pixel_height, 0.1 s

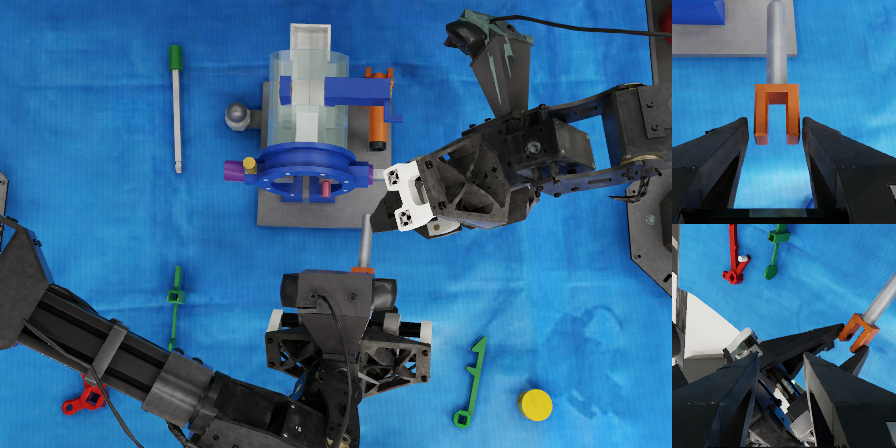R 61 546 123, -67 73 -11, 70 68 24, 20. L 42 674 71, 18 71 68, 98 -16 -9, 23. Camera 809, 2 98 21, 100 -2 0

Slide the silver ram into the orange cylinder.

R405209268506495500499 L370288116503499506477
